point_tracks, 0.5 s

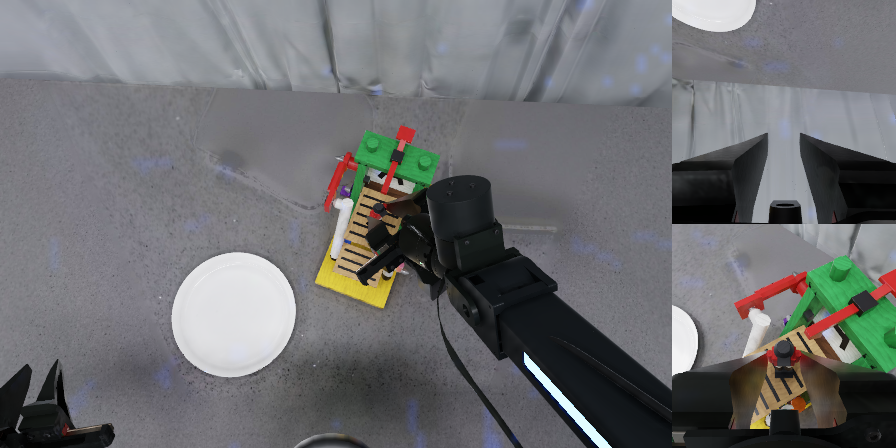R 60 -13 650, -44 -30 85, 78 -60 19, 28. L -282 145 465, -13 -58 80, -99 14 -6, 27. Camera 768, 0 -31 -95
0: (435.6, 244.6, 0.548)
1: (366.9, 225.3, 0.646)
2: (394.4, 203.7, 0.655)
10: (-16.0, 508.4, 0.369)
11: (15.7, 380.1, 0.464)
12: (65.7, 372.4, 0.466)

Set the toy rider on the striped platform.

0: (433.2, 246.6, 0.553)
1: (373.6, 219.9, 0.653)
2: (385.1, 211.1, 0.656)
10: (-16.0, 508.4, 0.369)
11: (15.6, 380.2, 0.464)
12: (65.6, 372.4, 0.467)
